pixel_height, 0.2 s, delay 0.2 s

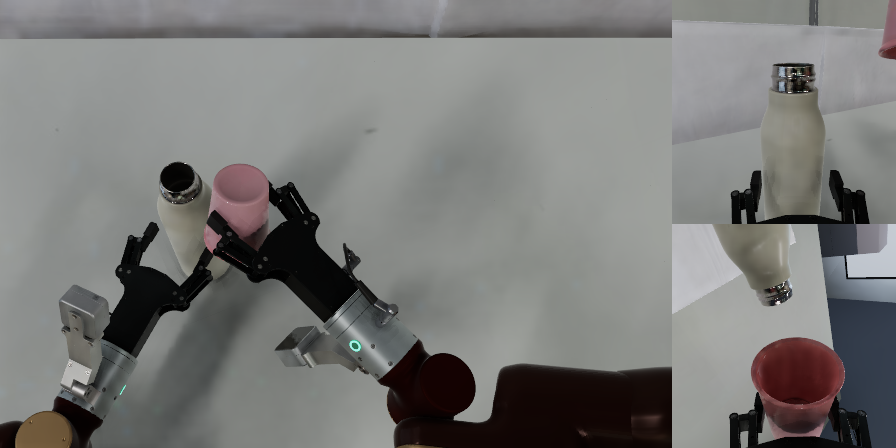R -90 757 372, -71 -23 66, -61 -25 -75, 57. L -184 923 403, 43 0 90, 90 0 -43, 66. Camera 1043, 0 91 42, 100 0 0

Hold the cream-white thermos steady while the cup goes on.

R234202290519504487487 L177247120500500500501
